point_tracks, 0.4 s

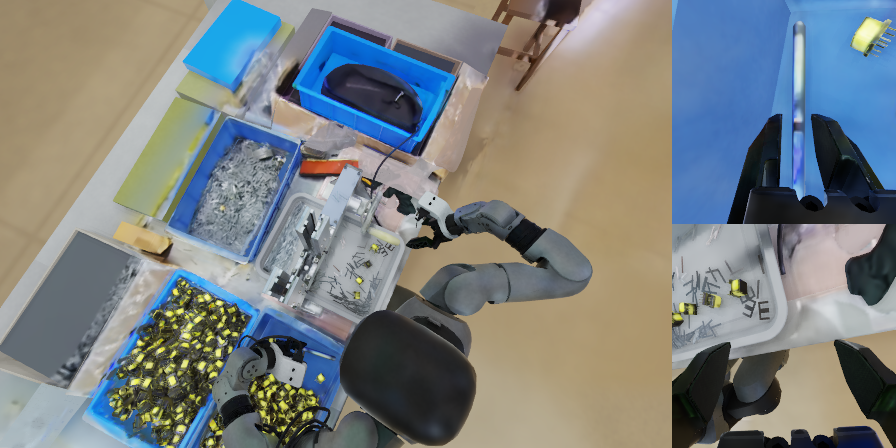R 207 25 795, -52 22 83, 60 -59 54, 81. L -85 310 775, 60 16 78, -29 96 2, 22. Camera 853, 0 -27 -96
0: (458.2, 223.2, 0.696)
1: (408.6, 246.3, 0.768)
2: (427.1, 222.0, 0.822)
10: (263.4, 358.8, 0.681)
11: (299.2, 358.5, 0.775)
12: (304.0, 342.3, 0.774)

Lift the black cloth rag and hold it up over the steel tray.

0: (456.4, 221.0, 0.699)
1: (407.2, 242.9, 0.775)
2: (426.6, 218.2, 0.826)
10: (258.5, 360.8, 0.665)
11: (295.3, 359.9, 0.760)
12: (300.1, 343.0, 0.760)
